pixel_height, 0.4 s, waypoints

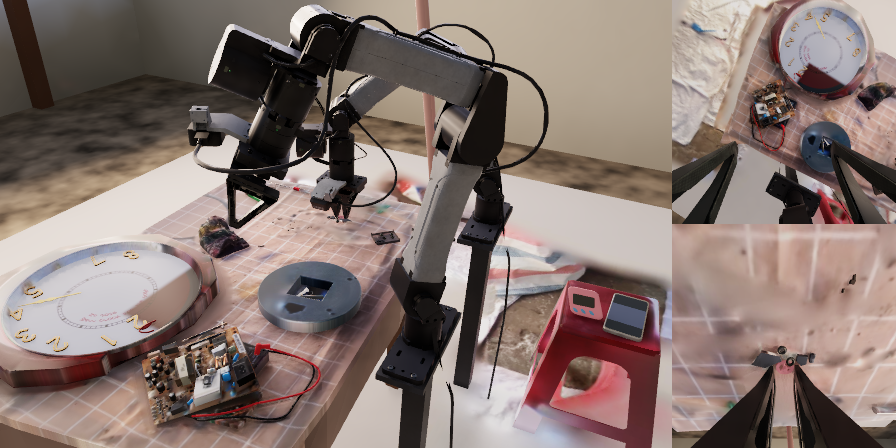R 10 630 1157, 0 100 0, -89 0 45, 22. L -131 348 676, -46 89 0, -2 -2 100, 98. Camera 644, 0 50 87, 100 1 0

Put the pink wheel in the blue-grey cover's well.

R342213012500501500501 L241200296
